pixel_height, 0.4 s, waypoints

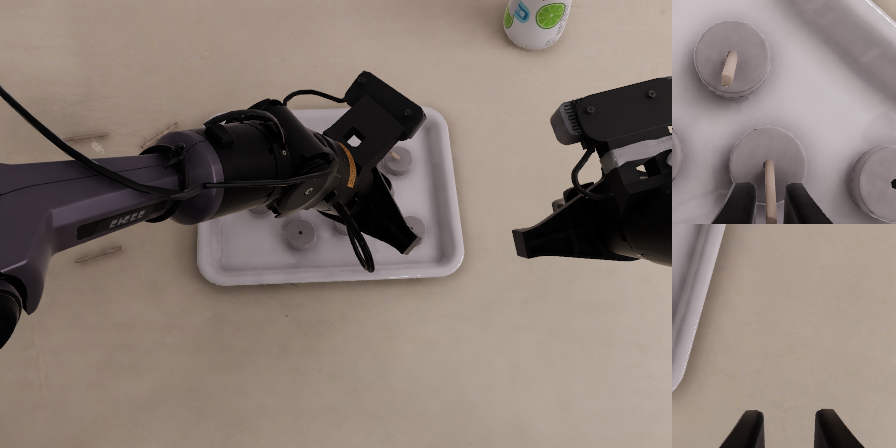R 213 560 277, -14 87 48, 96 0 29, 16. L 48 656 340, 34 88 33, 69 0 -72, 12. Camera 696, 2 91 42, 100 -3 0

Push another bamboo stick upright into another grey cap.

R577209136500500500501 L342176077495489501500
